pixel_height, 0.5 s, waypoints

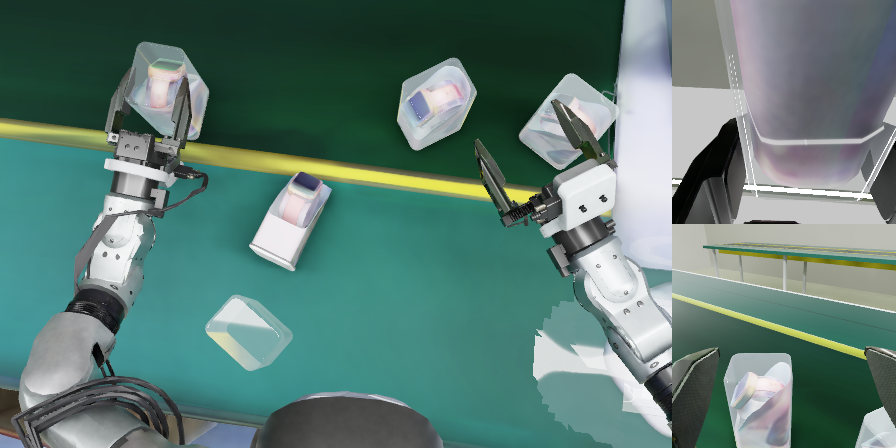R 157 676 199, -45 0 89, 89 2 45, 81. L -227 730 274, 19 -10 98, -98 0 19, 54. Camera 874, -4 99 15, 100 4 0

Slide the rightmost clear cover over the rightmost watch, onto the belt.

R520131198500500500501 L175060145501482501487
